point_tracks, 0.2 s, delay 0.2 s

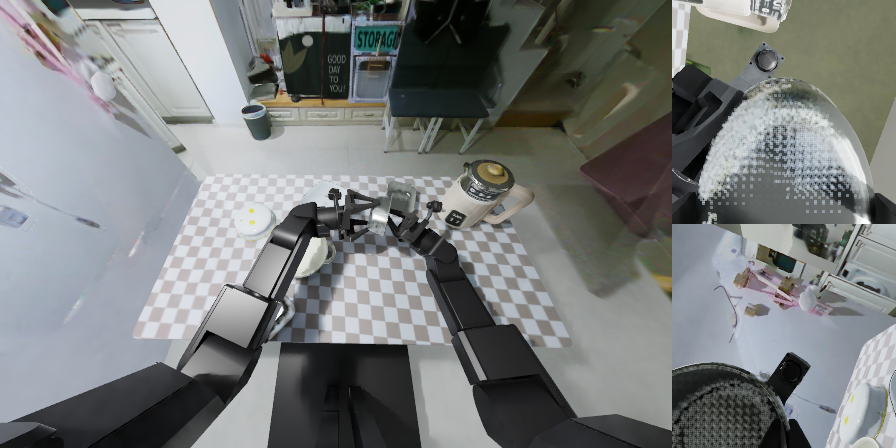R 134 -32 525, -77 -63 11, 5 11 99, 3. L 91 -24 486, 99 -10 3, -5 -67 -74, 74. Base. Camera 615, -1 -50 -87
0: (423.8, 241.0, 0.512)
1: (387.5, 211.3, 0.513)
2: (385.8, 212.7, 0.536)
10: (324.5, 219.2, 0.483)
11: (375.2, 199.7, 0.452)
12: (371.8, 227.0, 0.521)
base: (0.000, 0.000, 0.000)

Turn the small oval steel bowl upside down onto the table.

0: (423.9, 241.0, 0.512)
1: (388.6, 210.4, 0.502)
2: (385.1, 213.4, 0.548)
10: (325.1, 219.4, 0.484)
11: (374.9, 206.6, 0.468)
12: (372.8, 221.8, 0.507)
base: (0.000, 0.000, 0.001)
